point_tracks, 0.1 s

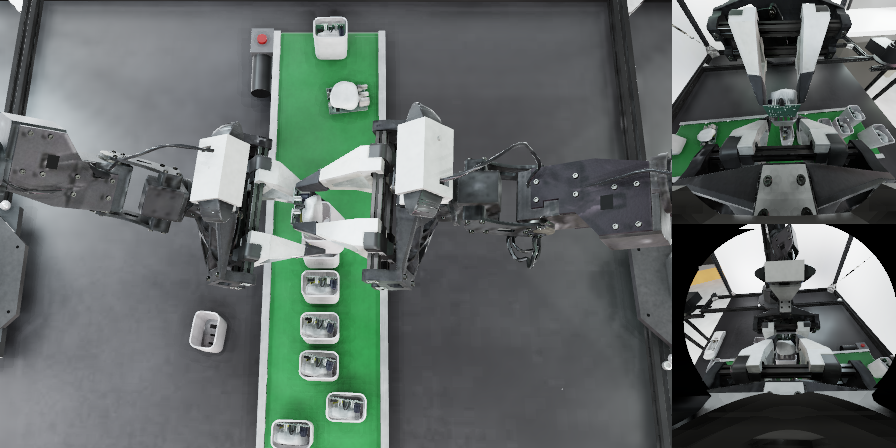R -27 -17 634, -94 2 34, 8 -96 27, 34. L -21 4 700, 89 19 42, -8 96 -27, 42. Camera 817, -2 -28 -96
0: (432.3, 202.7, 0.594)
1: (305.0, 233.3, 0.627)
2: (310.2, 179.5, 0.641)
10: (205.9, 203.8, 0.650)
11: (313.6, 256.1, 0.692)
12: (319.0, 199.4, 0.708)

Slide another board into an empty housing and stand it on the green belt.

0: (436.2, 209.8, 0.612)
1: (314.2, 222.7, 0.650)
2: (316.0, 203.3, 0.655)
10: (205.9, 203.7, 0.650)
11: (315.4, 236.5, 0.697)
12: (317.1, 218.3, 0.703)
